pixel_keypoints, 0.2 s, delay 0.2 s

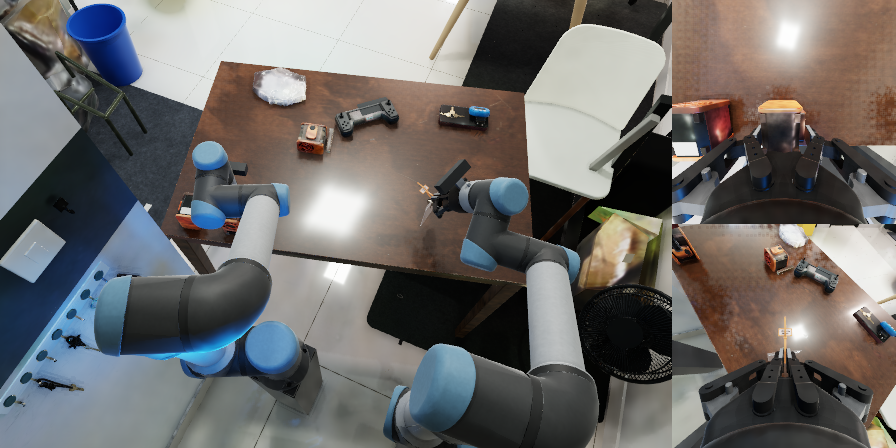R 270 -68 1169, -29 -4 96, 69 -70 18, 4. L -292 -27 1280, 1 46 89, 99 13 -7, 61. Camera 1195, 0 -45 -89

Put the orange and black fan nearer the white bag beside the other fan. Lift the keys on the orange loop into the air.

R633441486596450477597440474 L390454501416490500382482501
